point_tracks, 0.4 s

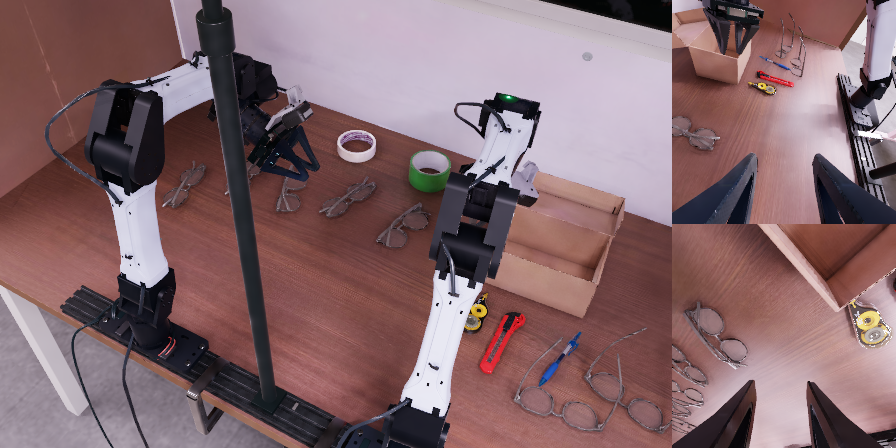R 246 -13 1212, -16 61 78, 27 78 -56, 37. L -49 -94 1156, 77 64 0, -37 45 -81, 40. Camera 1021, 0 -70 -72
0: (494.7, 172.7, 1.119)
1: (466.2, 205.0, 1.228)
2: (478.1, 229.4, 1.196)
10: (253.9, 124.9, 1.156)
11: (300.2, 176.5, 1.132)
12: (314.4, 163.0, 1.180)

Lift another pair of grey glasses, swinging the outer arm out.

0: (467.9, 164.4, 1.155)
1: (450.7, 199.2, 1.264)
2: (467.7, 219.4, 1.233)
10: (253.8, 125.0, 1.156)
11: (300.2, 176.4, 1.132)
12: (314.4, 163.0, 1.180)
